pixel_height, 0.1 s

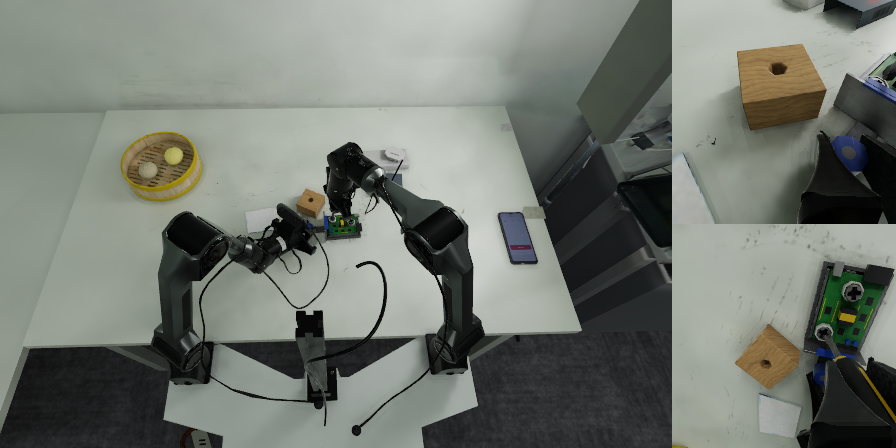R 12 856 544, -9 99 11, 31 13 -94, 23. L -63 953 531, 54 52 67, 78 0 -63, 24. Camera 972, 1 87 50, 100 -1 0

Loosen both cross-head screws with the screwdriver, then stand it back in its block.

R337207107501498499477 L309227019500500500476
